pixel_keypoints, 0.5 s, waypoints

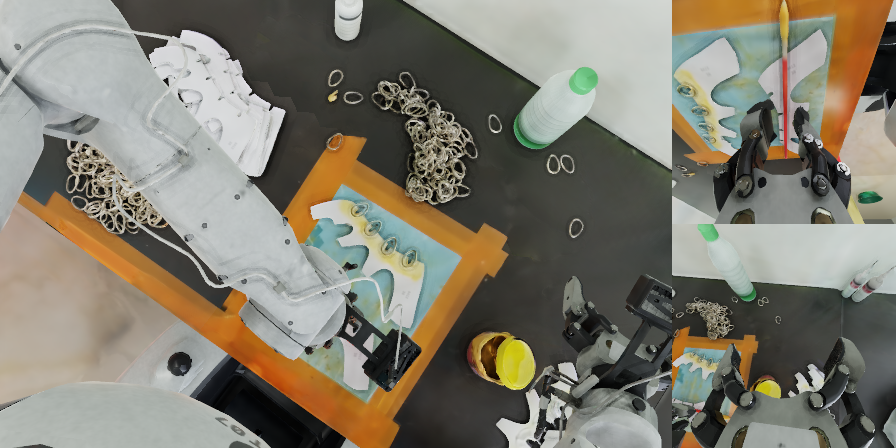R 327 90 710, 38 -63 68, 88 46 -7, 120. L -1 143 873, 17 27 95, -62 77 -11, 25. Camera 927, 0 -15 -99

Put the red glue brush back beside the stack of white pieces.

L482635528487673525509633525
